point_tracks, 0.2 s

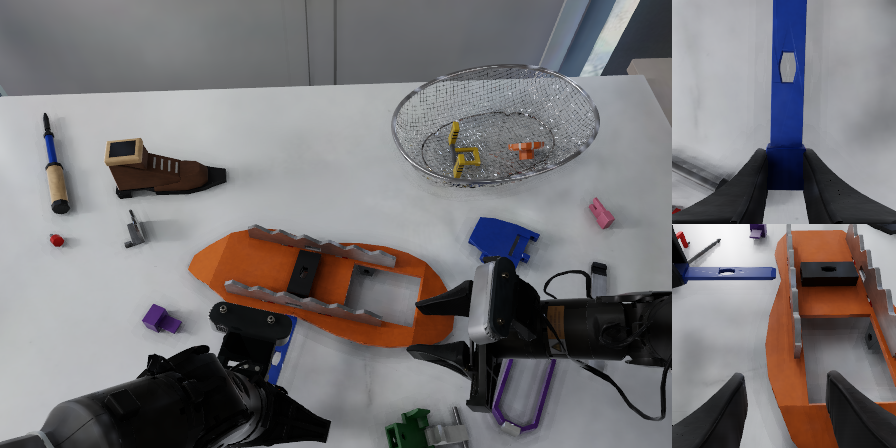R 98 115 607, -83 10 55, 24 -82 53, 47. L -82 195 586, 5 32 95, 97 21 -12, 21. Camera 643, 0 -56 -83
0: (537.3, 329.1, 0.542)
1: (419.8, 358.0, 0.590)
2: (429.6, 301.8, 0.625)
10: (232.5, 408.3, 0.472)
11: (276.9, 413.3, 0.583)
12: (239.7, 403.3, 0.588)

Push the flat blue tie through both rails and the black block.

0: (522.8, 330.3, 0.550)
1: (407.4, 359.2, 0.596)
2: (417.6, 302.8, 0.632)
10: (232.4, 408.2, 0.472)
11: (267.1, 410.5, 0.585)
12: (249.2, 405.7, 0.587)
